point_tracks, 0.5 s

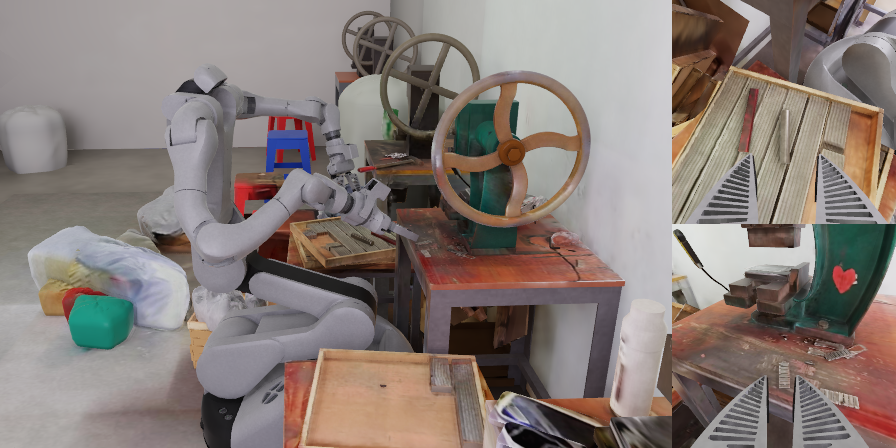R 214 30 1857, 77 35 54, 44 32 -84, 30. L 59 -81 2381, 27 96 0, -77 22 -60, 71. Camera 915, 0 -94 -34
0: (379.7, 219.9, 1.793)
1: (405.6, 231.7, 1.878)
2: (415.0, 237.5, 1.836)
10: (343.1, 170.8, 2.381)
11: (342.4, 204.5, 2.354)
12: (361.1, 199.7, 2.409)

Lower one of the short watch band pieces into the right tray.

0: (391.8, 223.7, 1.812)
1: (417.6, 235.0, 1.896)
2: (426.5, 240.3, 1.856)
10: (343.2, 170.7, 2.381)
11: (342.4, 204.5, 2.354)
12: (361.2, 199.6, 2.409)
